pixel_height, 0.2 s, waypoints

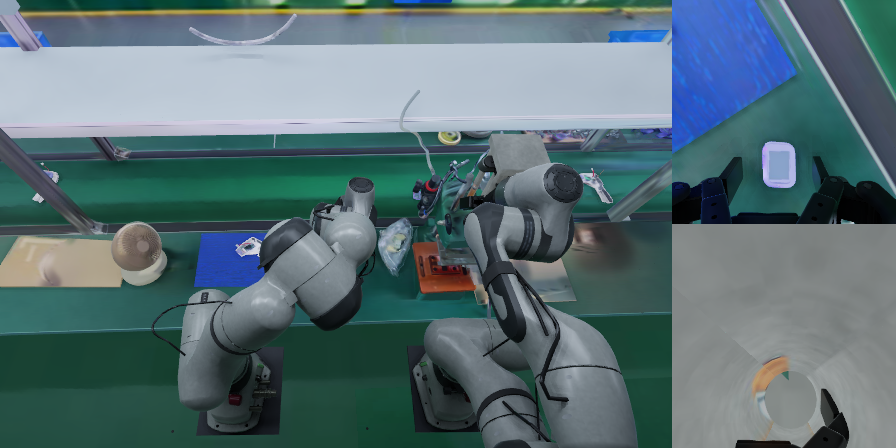R 393 825 547, 1 89 46, 100 -1 0, 88. L 85 1197 623, 0 100 -1, 50 1 87, 66. Camera 1215, 1 86 51, 100 -2 0

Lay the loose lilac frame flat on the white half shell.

L355246014501499500499
